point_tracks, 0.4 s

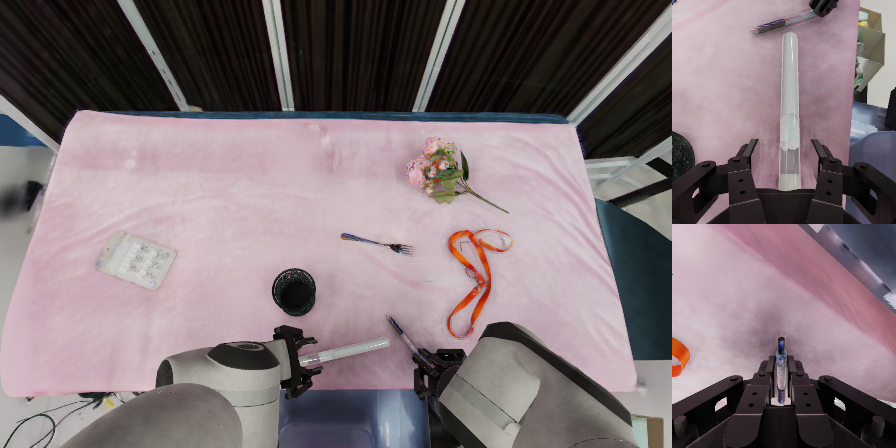R 183 285 790, -32 -11 94, -80 56 -21, 10. L -50 278 784, 59 16 79, 22 91 -34, 46. Camera 867, -1 -36 -93
0: (457.8, 387.5, 0.677)
1: (427.6, 353.8, 0.793)
2: (417.1, 362.6, 0.787)
10: (270.9, 364.2, 0.689)
11: (315.4, 372.4, 0.772)
12: (309.1, 340.2, 0.795)

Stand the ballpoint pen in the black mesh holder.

0: (436.7, 355.2, 0.576)
1: (415.0, 338.0, 0.696)
2: (407.8, 345.9, 0.692)
10: (214.7, 355.1, 0.622)
11: (266.0, 368.2, 0.709)
12: (262.6, 332.9, 0.732)
